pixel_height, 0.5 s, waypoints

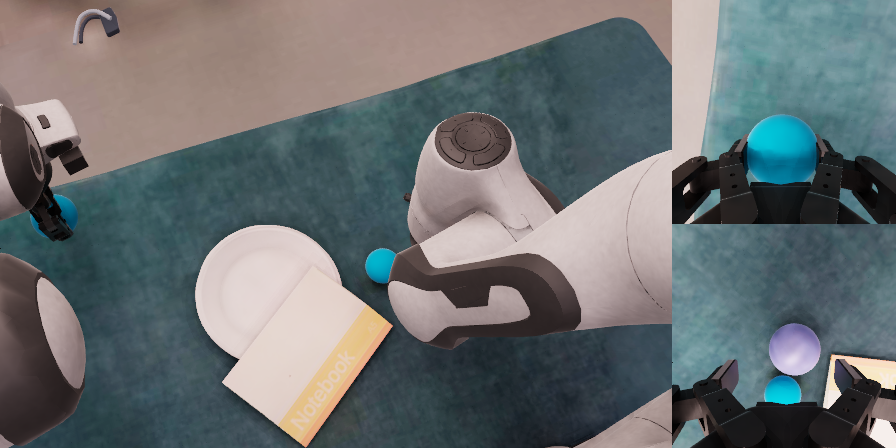R 124 894 351, 0 100 0, -48 0 -88, 84. L -392 912 443, 1 100 -1, 52 -1 -85, 50. Camera 988, 0 90 43, 100 0 0

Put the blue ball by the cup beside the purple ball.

R469247126500500499499 L098216082500500500460
